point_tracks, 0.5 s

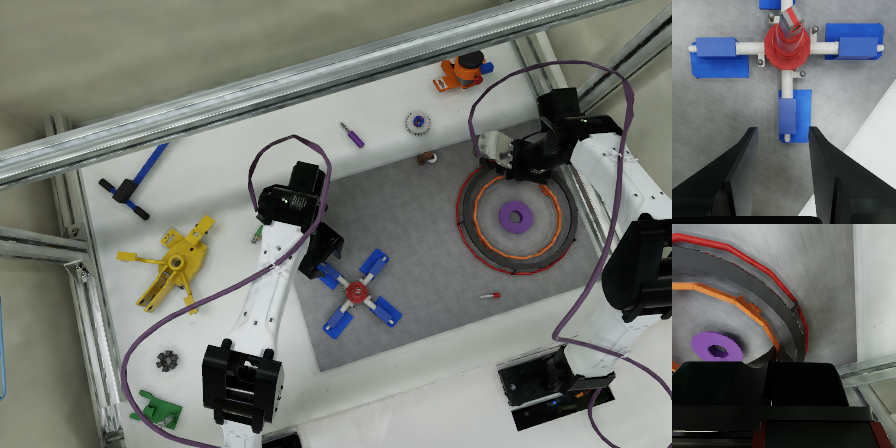R 383 -102 969, -25 14 96, 14 -97 18, 4. L -19 73 887, 11 30 95, -65 75 -16, 43. Camera 956, 0 -19 -98
0: (558.0, 160.4, 0.854)
1: (516.8, 181.3, 0.967)
2: (517.7, 170.3, 0.971)
10: (316.7, 246.3, 0.774)
11: (315.3, 274.4, 0.882)
12: (336.5, 249.7, 0.892)

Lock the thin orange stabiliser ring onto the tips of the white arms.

0: (559.9, 159.7, 0.847)
1: (518.8, 180.4, 0.960)
2: (519.4, 171.3, 0.964)
10: (314.8, 248.7, 0.768)
11: (313.8, 274.3, 0.879)
12: (334.9, 249.5, 0.887)
